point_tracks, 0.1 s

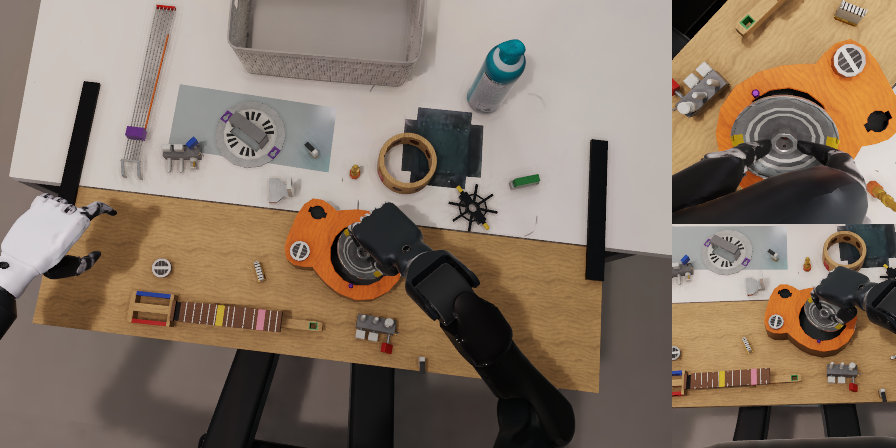R 46 46 965, -23 34 91, -60 -79 14, 22, tips -17 95 167, -16 142 177, -33 104 137, -39 104 115, -53 104 115. L -349 18 876, 52 19 83, 45 -89 -8, 60, tips 41 96 150, 42 176 145, 50 116 106, 63 116 91, 86 113 82. Camera 1038, 0 -20 -98
0: (386.8, 227.5, 0.855)
1: (372.1, 262.1, 0.962)
2: (356.6, 241.7, 0.968)
3: (-0.017, 0.095, 0.167)
4: (-0.016, 0.142, 0.177)
5: (-0.033, 0.104, 0.137)
6: (-0.039, 0.104, 0.115)
7: (-0.053, 0.104, 0.115)
10: (22.9, 220.4, 0.776)
11: (112.1, 212.4, 0.873)
12: (89.4, 260.2, 0.879)
13: (0.041, 0.096, 0.150)
14: (0.042, 0.176, 0.145)
15: (0.050, 0.116, 0.106)
16: (0.063, 0.116, 0.091)
17: (0.086, 0.113, 0.082)

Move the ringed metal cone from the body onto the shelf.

0: (387.1, 225.9, 0.847)
1: (367.8, 254.8, 0.956)
2: (360.4, 245.0, 0.958)
10: (22.6, 220.4, 0.776)
11: (111.9, 212.3, 0.873)
12: (89.2, 260.1, 0.879)
